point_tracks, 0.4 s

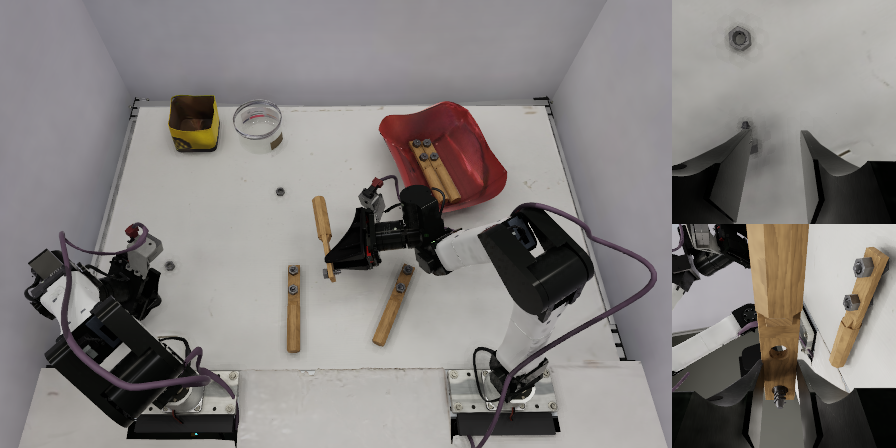R -4 71 927, -98 12 18, 22 47 86, 26. L -384 143 964, 32 -10 94, 86 45 -25, 42. Camera 978, 0 -49 -87
0: (395.0, 253.6, 0.905)
1: (331.1, 255.4, 0.908)
2: (336.4, 264.9, 0.947)
10: (101.2, 309.9, 0.851)
11: (159.4, 301.7, 0.956)
12: (136.2, 286.9, 0.972)

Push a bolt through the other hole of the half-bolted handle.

0: (394.9, 253.6, 0.906)
1: (332.6, 258.2, 0.919)
2: (334.9, 262.3, 0.936)
10: (88.5, 313.7, 0.848)
11: (145.7, 308.2, 0.957)
12: (121.0, 295.7, 0.971)
